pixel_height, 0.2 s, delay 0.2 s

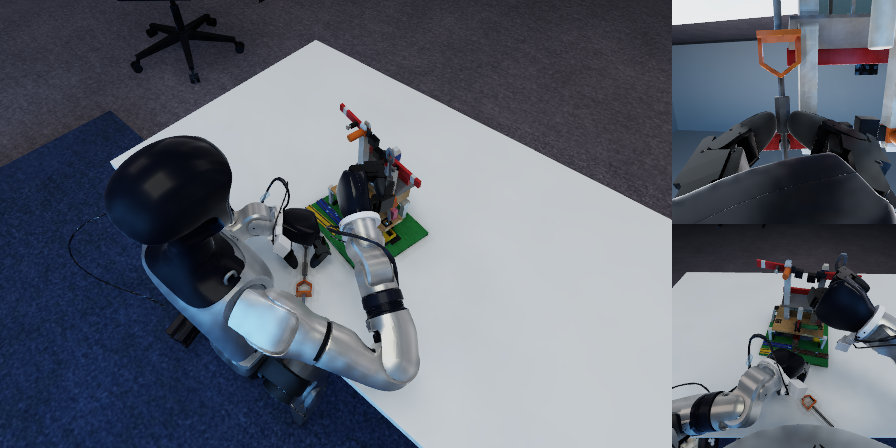R 95 573 513, 78 18 60, -60 -3 80, 10, tips -12 75 127, -11 92 124, -49 43 59. L -70 768 452, 1 95 -30, 100 -1 2, 24, tips 7 65 126, 8 97 132, 46 40 57. Camera 794, 0 81 58, 100 0 0

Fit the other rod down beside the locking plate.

R388180222499499501490t500500500i500500500 L305267015500501500506t500501500i500499500
